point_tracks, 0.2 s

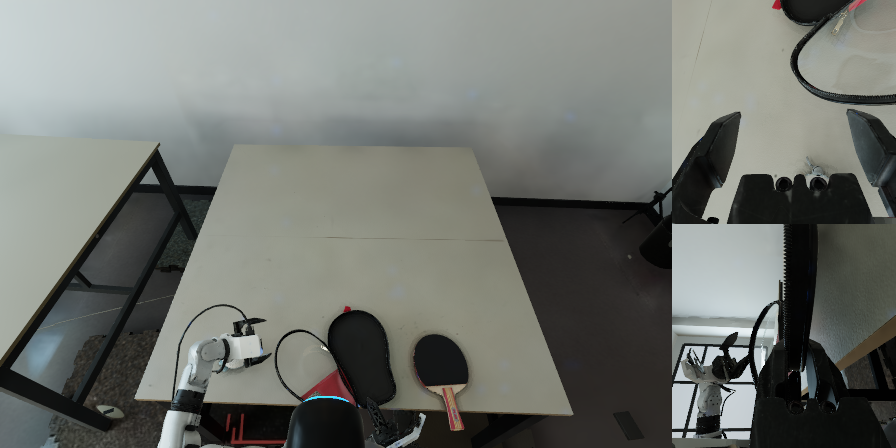R 89 473 909, -42 -64 64, 9 67 74, 14. L -191 307 928, 67 2 74, 20 96 -21, 83. Camera 1034, -1 -67 -74
0: (394.1, 451.5, 0.832)
1: (369.8, 401.2, 0.896)
2: (370.1, 404.9, 0.921)
10: (224.7, 348.8, 0.838)
11: (268.3, 357.7, 0.917)
12: (262.2, 318.4, 0.939)

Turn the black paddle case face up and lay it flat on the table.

0: (387.5, 462.2, 0.829)
1: (361.6, 412.7, 0.893)
2: (361.3, 414.7, 0.908)
10: (222.4, 347.6, 0.834)
11: (270.9, 353.2, 0.902)
12: (255.6, 318.4, 0.946)
